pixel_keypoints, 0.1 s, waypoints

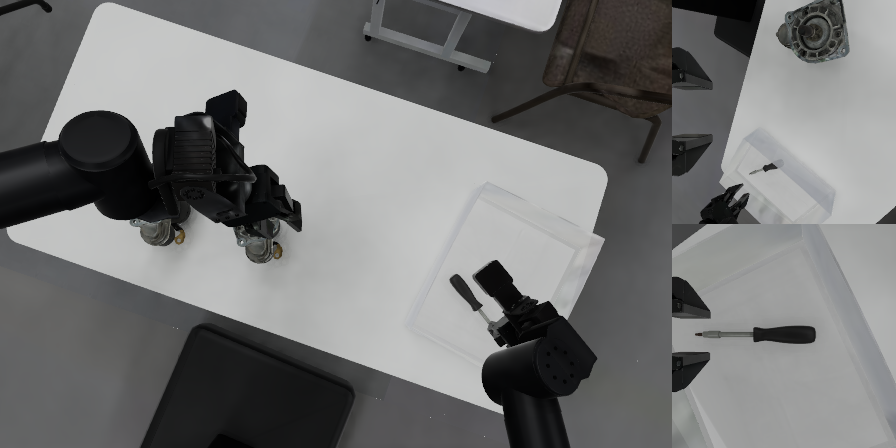R 316 184 1012, 1 10 99, 79 -61 6, 29. L -79 1 780, 37 37 85, 92 -24 -30, 40. Camera 1156, 0 -10 -99

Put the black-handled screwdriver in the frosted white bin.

R691655485658659486681632487 L403449501463494502429508500
